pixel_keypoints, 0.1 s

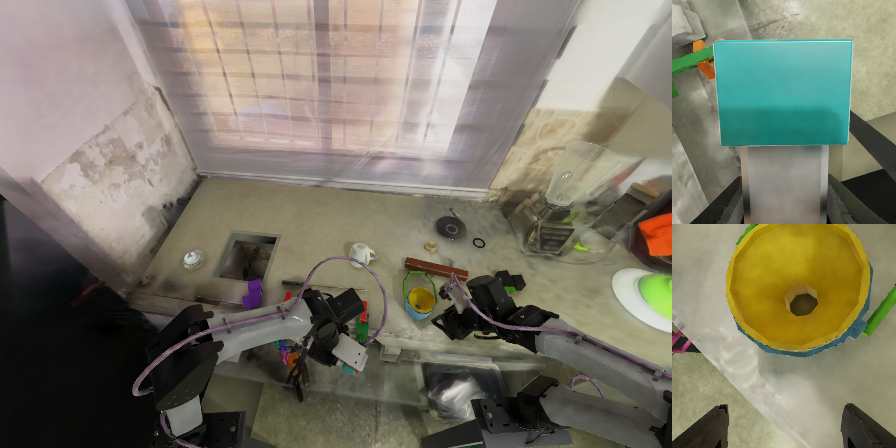R 294 258 805, -42 24 87, 82 -31 48, 50. L -3 339 756, 18 71 69, -45 68 -58, 30. Camera 875, 0 -64 -77

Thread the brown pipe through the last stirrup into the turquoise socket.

R660609504615637477625610498 L481702506491736513498715502
